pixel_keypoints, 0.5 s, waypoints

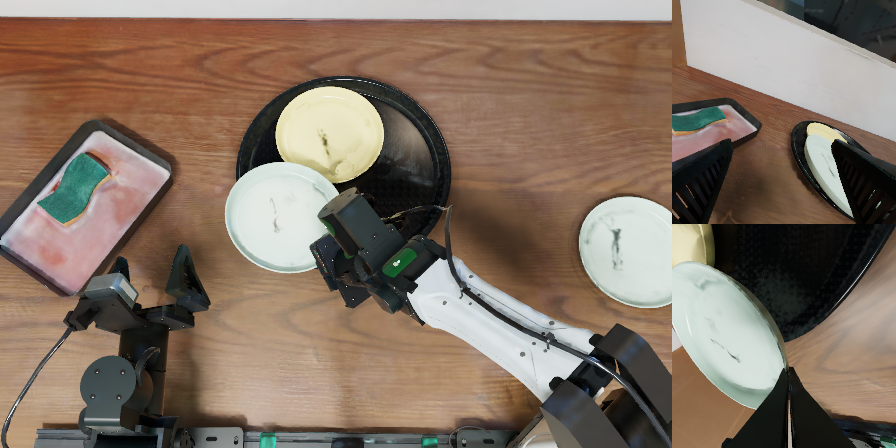R -17 58 825, -45 5 89, 44 88 18, 2. L -238 47 725, -5 -91 41, 94 -18 -29, 92. Camera 885, 0 -33 -94

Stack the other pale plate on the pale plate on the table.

R681620457638567472639585472 L309693500
